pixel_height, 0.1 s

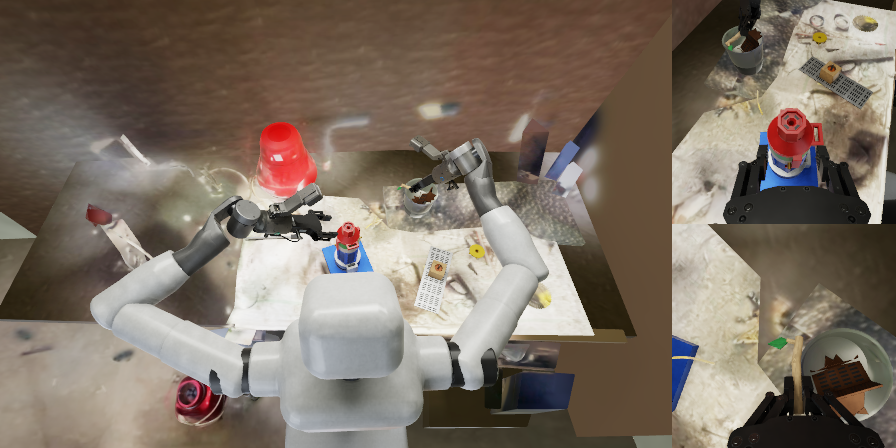R 251 967 724, -36 89 29, 75 9 65, 8. L -23 861 515, 78 57 27, 32 0 -95, 49. Camera 1135, -1 86 52, 100 1 0

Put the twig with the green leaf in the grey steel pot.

R425184163498513489492 L330226274500500500501
